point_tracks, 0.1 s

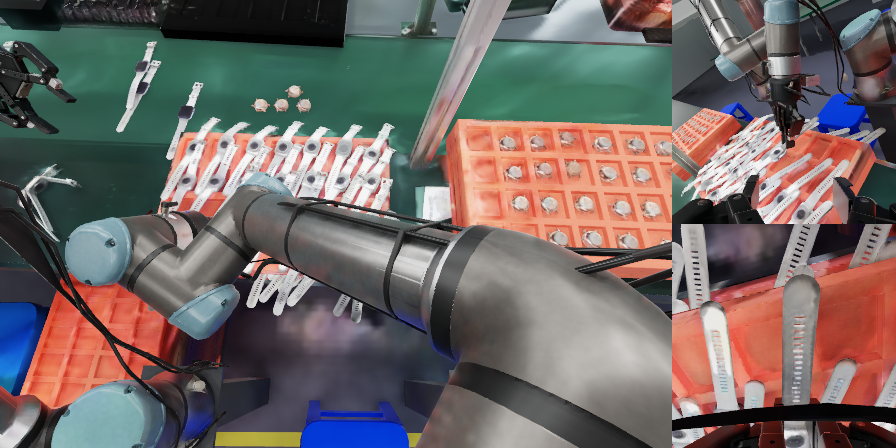R -224 0 700, 16 -11 98, -95 -27 13, 20. L -483 -191 602, 77 60 23, -64 72 25, 64. Camera 737, -1 -39 -92
0: (192.0, 232.2, 0.583)
1: (235.1, 227.0, 0.698)
2: (216.9, 221.5, 0.703)
10: (-9.2, 66.2, 0.574)
11: (49.0, 133.6, 0.613)
12: (70.1, 95.0, 0.592)

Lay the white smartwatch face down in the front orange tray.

0: (193.0, 232.4, 0.586)
1: (232.8, 226.3, 0.702)
2: (220.4, 222.6, 0.705)
10: (-9.4, 66.0, 0.574)
11: (48.9, 133.4, 0.612)
12: (70.0, 94.8, 0.591)
